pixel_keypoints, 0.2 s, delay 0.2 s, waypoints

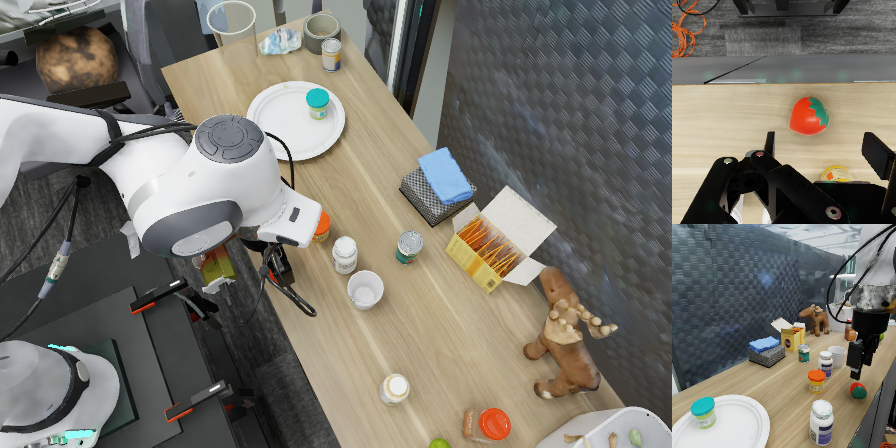R -107 60 782, 1 44 90, -44 -80 40, 80. Camera 813, 0 -44 -90

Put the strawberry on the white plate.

R431516529451592527431526523
